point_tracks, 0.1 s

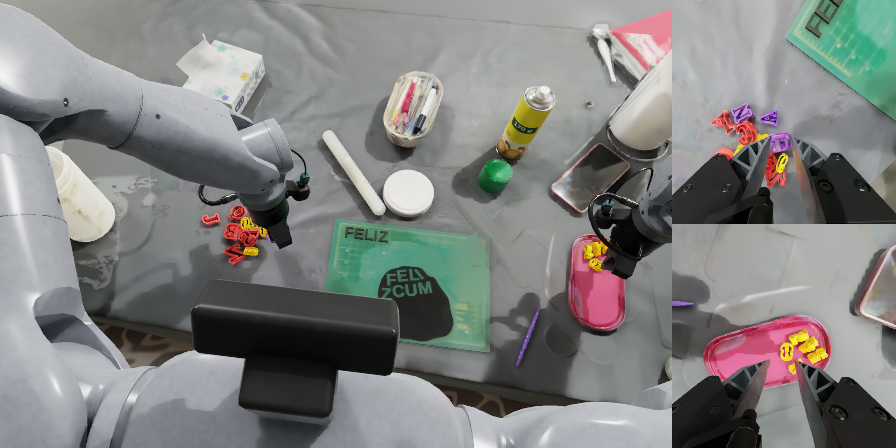R 488 64 873, 1 44 90, 49 -79 38, 28. L -117 17 898, 0 43 90, 44 81 -39, 23. Camera 864, 0 -43 -90
0: (644.2, 231.1, 0.765)
1: (603.0, 270.5, 0.864)
2: (610.3, 248.7, 0.882)
10: (264.0, 202.8, 0.790)
11: (277.3, 243.0, 0.890)
12: (268.3, 223.8, 0.907)

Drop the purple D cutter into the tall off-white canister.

0: (634.6, 219.8, 0.741)
1: (593.3, 262.2, 0.839)
2: (599.9, 237.2, 0.859)
10: (239.8, 189.8, 0.761)
11: (255.8, 231.9, 0.862)
12: (248.4, 213.0, 0.878)
